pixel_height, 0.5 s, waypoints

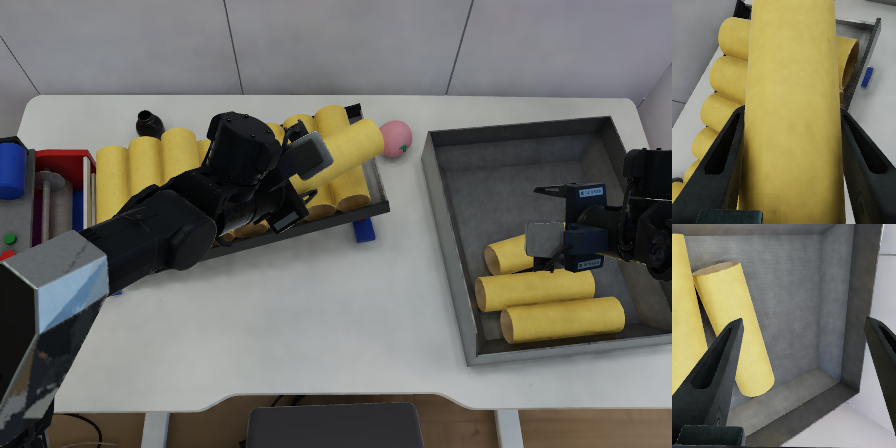R 292 674 364, -37 75 55, -6 -62 79, 75. L -41 631 406, 45 62 65, 52 40 -75, 54. Camera 863, 1 88 47, 100 -1 0

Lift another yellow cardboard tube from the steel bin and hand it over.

R586220131471490492501 L247169219499435490487
